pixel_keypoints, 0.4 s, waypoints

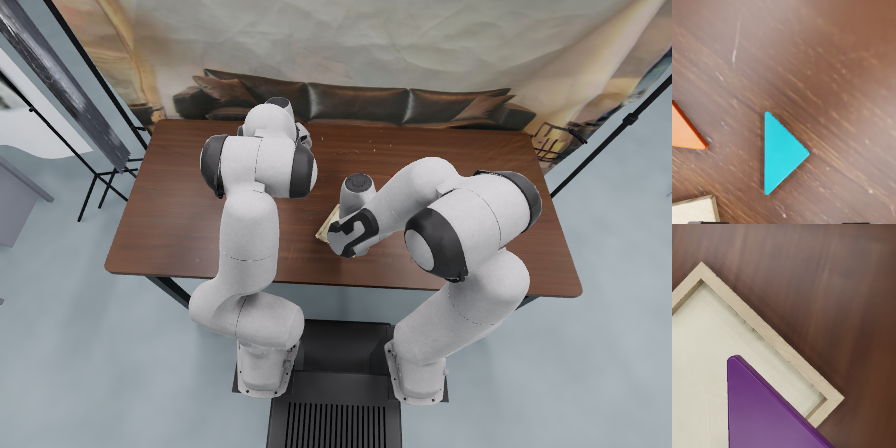R 50 30 1144, -2 48 88, 24 86 -46, 46. L -178 -217 1280, -2 48 88, 81 -51 30, 42. Camera 1125, 2 -48 -88

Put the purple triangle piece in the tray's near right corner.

R517490532513509525517530527 L447383527458408527442421524
